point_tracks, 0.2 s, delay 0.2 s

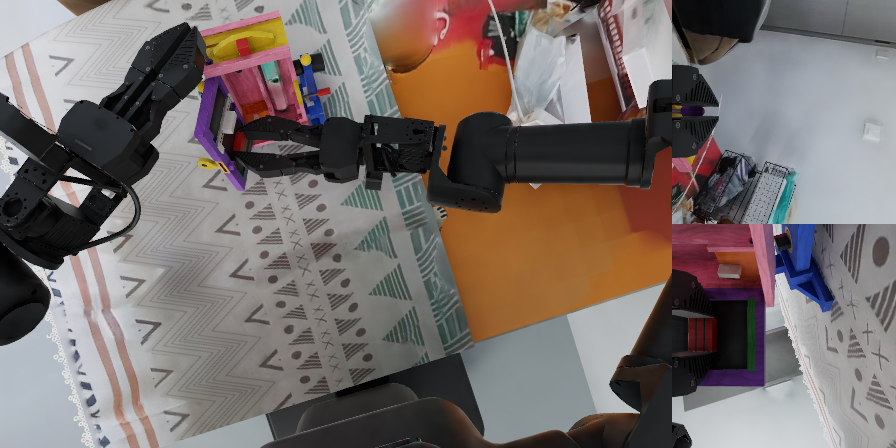R -137 -119 664, -99 -8 13, -11 95 -28, 32. L -166 -206 499, 51 -83 21, 86 47 -21, 9. Camera 808, 1 1 -100
0: (323.6, 150.0, 0.649)
1: (248.0, 129.9, 0.671)
2: (242.2, 160.9, 0.657)
10: (123.9, 125.1, 0.473)
11: (199.2, 46.7, 0.495)
12: (179.0, 36.9, 0.502)

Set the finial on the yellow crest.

0: (323.7, 149.9, 0.649)
1: (246.3, 139.2, 0.667)
2: (244.0, 151.2, 0.661)
10: (128.5, 128.3, 0.481)
11: (199.3, 49.3, 0.504)
12: (185.6, 42.5, 0.508)
